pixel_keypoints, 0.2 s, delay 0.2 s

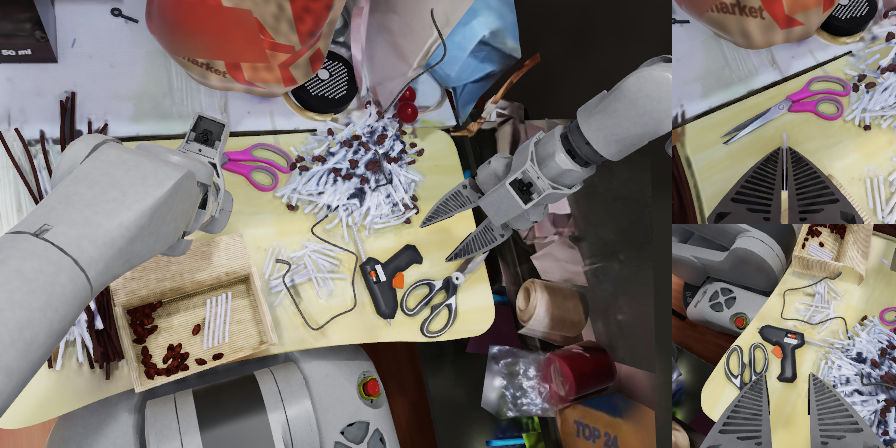R 159 21 780, -51 45 73, -59 -80 9, 54. L -198 -40 771, -15 -5 99, 93 32 16, 3. Camera 799, 26 -28 -93

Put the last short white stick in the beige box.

R664462500621552500589489500 L370486400383483416369478416
